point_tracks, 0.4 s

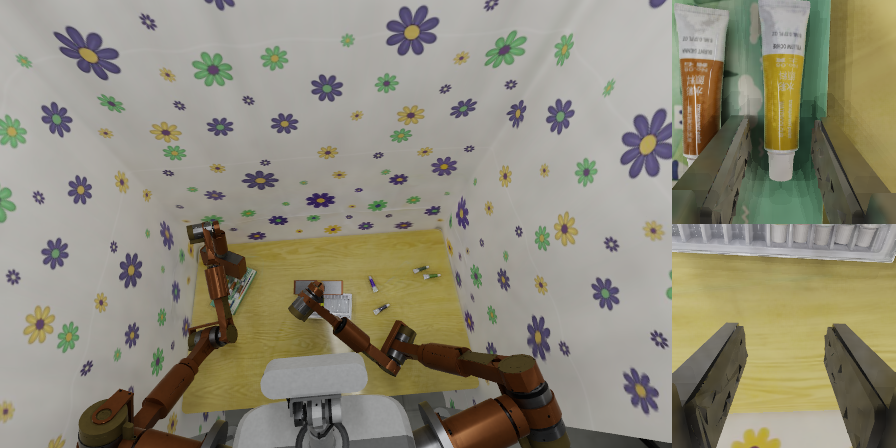R -54 221 1185, 1 15 99, -100 0 1, 27. L -414 209 1265, -11 70 71, -93 -33 18, 21. Camera 1255, -1 -45 -89
0: (319.0, 287.2, 1.067)
1: (327.4, 285.9, 1.185)
2: (314.2, 285.8, 1.186)
10: (223.4, 259.1, 1.181)
11: (222.9, 276.9, 1.269)
12: (232.2, 280.7, 1.262)

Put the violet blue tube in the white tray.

0: (319.4, 287.4, 1.069)
1: (327.6, 286.0, 1.187)
2: (314.6, 286.0, 1.187)
10: (223.1, 257.0, 1.173)
11: (222.7, 275.2, 1.260)
12: (231.8, 278.9, 1.253)
